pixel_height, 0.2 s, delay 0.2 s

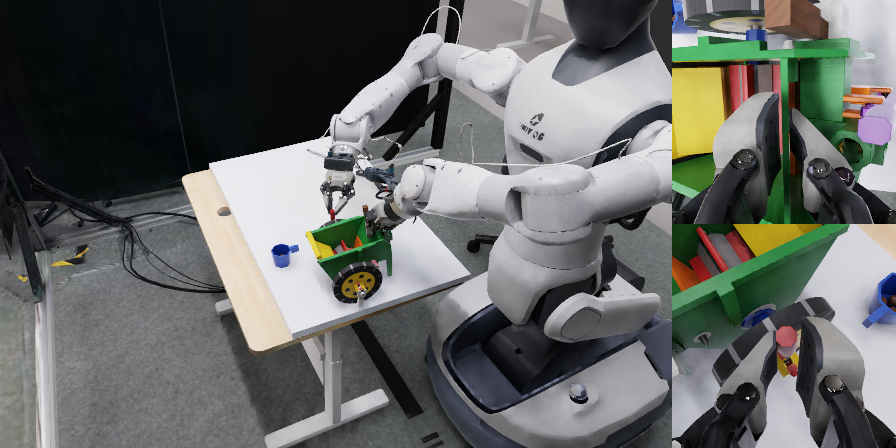R -7 833 1076, -20 52 -83, -97 3 25, 11. L 82 829 1004, -46 80 39, 88 36 30, 4. Camera 971, 0 63 78, 100 0 0

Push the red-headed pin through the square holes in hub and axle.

R333212138502500501489 L370229145504500501496
